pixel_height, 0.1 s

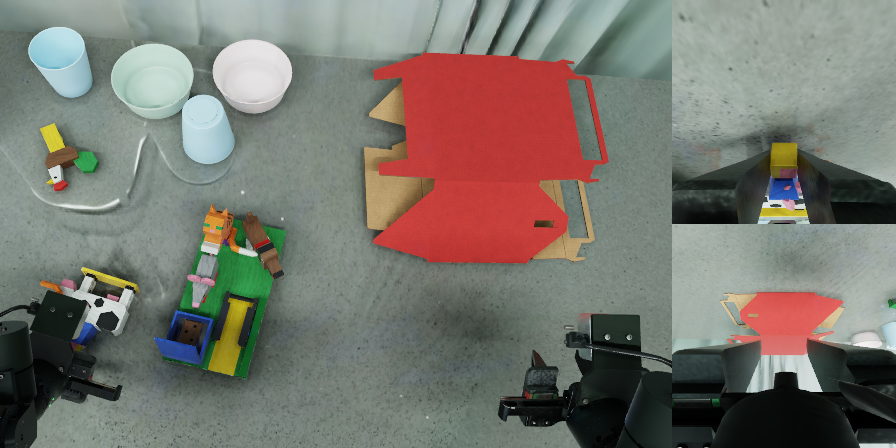R 289 641 133, -1 71 71, -100 1 -1, 45. L -271 833 173, 5 85 52, -96 -10 26, 20. Camera 853, 8 91 40, 100 -8 0

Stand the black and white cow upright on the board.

R559361213500500500501 L070352032499500500488
